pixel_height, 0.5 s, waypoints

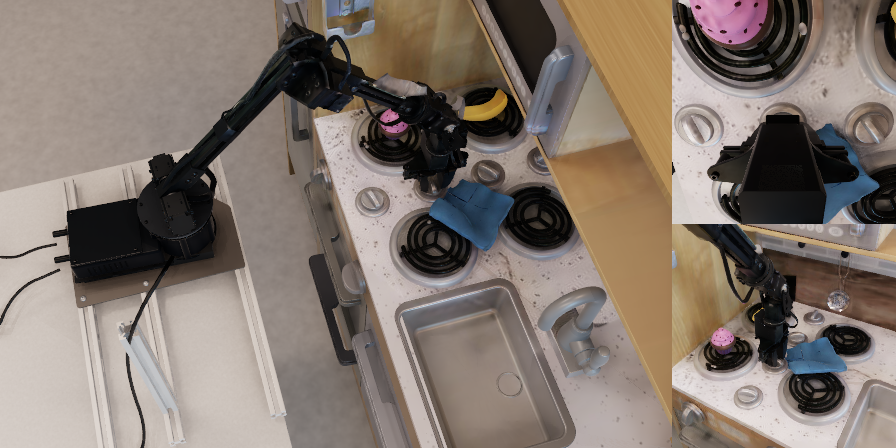R 150 1124 711, -1 100 0, 97 1 26, 21. Camera 1148, 0 87 49, 100 0 0

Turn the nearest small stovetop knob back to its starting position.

R437171050500499499501
